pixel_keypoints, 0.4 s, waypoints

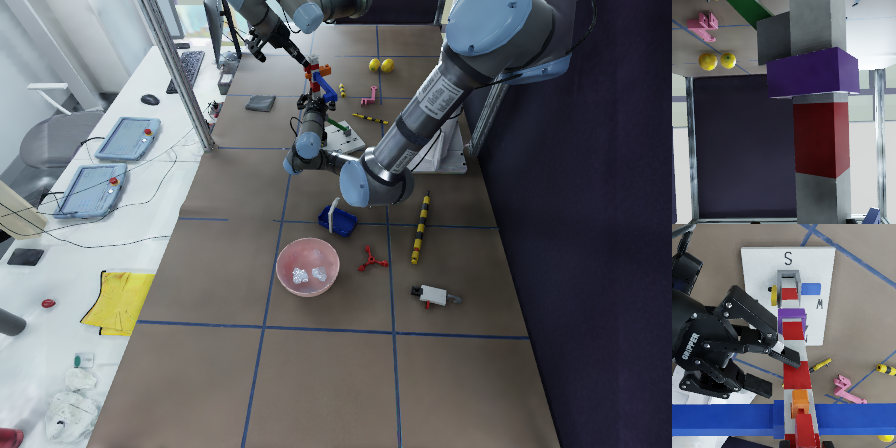R -112 -561 1149, 52 23 82, -47 -72 50, 25. L -63 -495 1247, 9 -81 58, -100 -6 7, 57. Camera 1016, -2 -58 -82

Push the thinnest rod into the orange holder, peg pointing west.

R434177421462225427456215429 L479333500472303500494304500
